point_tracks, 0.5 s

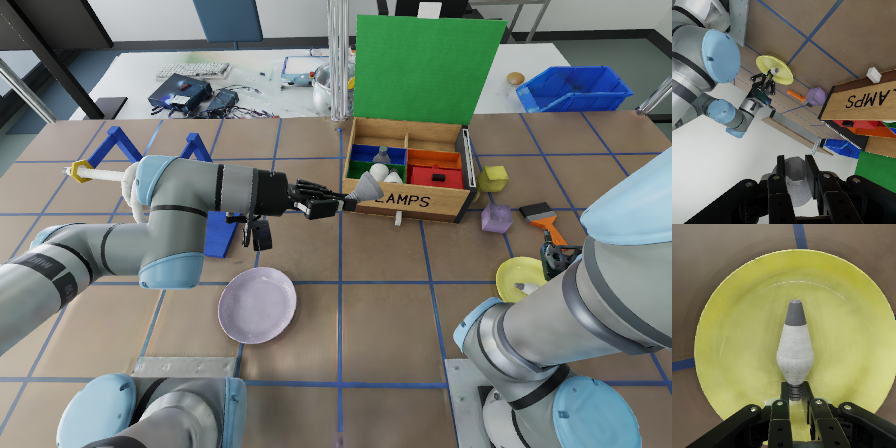R 539 174 744, 2 55 83, 21 -82 53, 16. L 20 -39 535, 94 8 33, -27 -43 86, 23. Camera 750, -2 -55 -83
0: (581.4, 273.2, 0.644)
1: (550.9, 299.6, 0.735)
2: (548.3, 286.2, 0.754)
10: (280.5, 194.7, 0.494)
11: (343.4, 198.1, 0.553)
12: (350.5, 206.8, 0.516)

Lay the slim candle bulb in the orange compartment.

0: (610.5, 244.9, 0.566)
1: (571.7, 275.2, 0.660)
2: (569.3, 267.2, 0.671)
10: (280.5, 194.7, 0.495)
11: (345.2, 200.3, 0.543)
12: (348.5, 204.3, 0.526)
